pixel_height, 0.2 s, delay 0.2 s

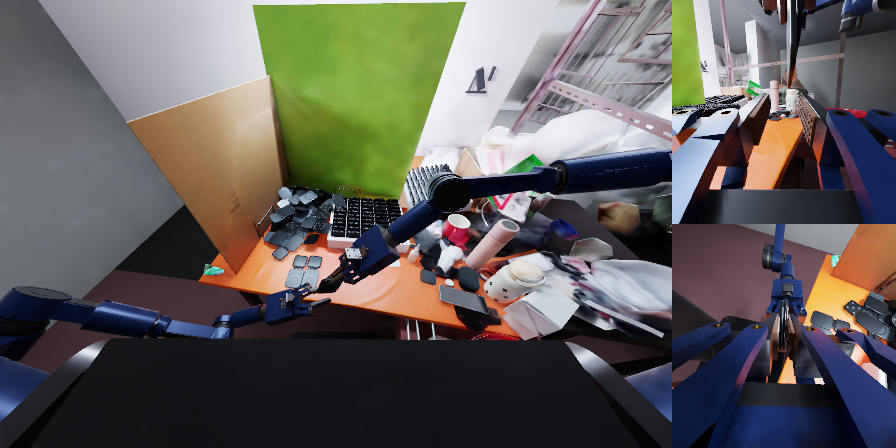R -5 457 230, -66 74 -14, -19 1 98, 7. L -34 560 232, 96 -23 18, 19 0 -98, 30. Base. Camera 682, 0 73 68, 100 0 0

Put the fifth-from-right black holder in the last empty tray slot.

R335277233501501500493 L325295122500500500501
